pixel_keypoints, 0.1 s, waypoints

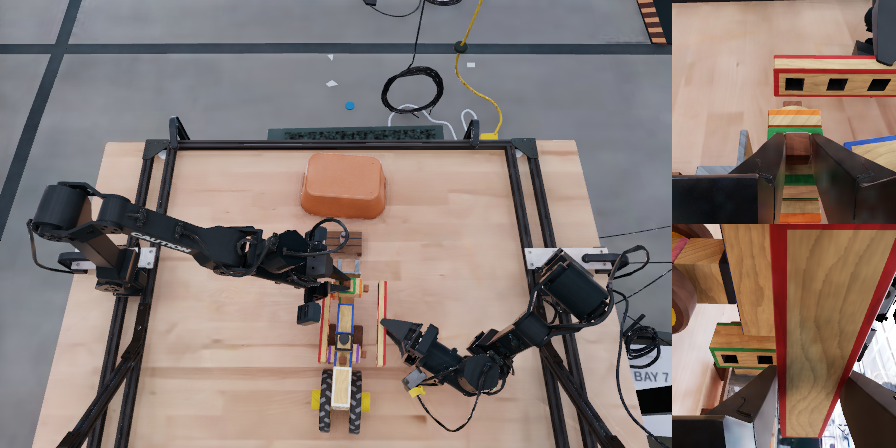R 97 194 898, -83 -50 23, -2 -40 -92, 31. L 15 115 903, 82 27 50, -6 91 -40, 13. Camera 1021, -1 -41 -91

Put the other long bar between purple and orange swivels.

R604702499549651484549648516 L454567501507596504508581497
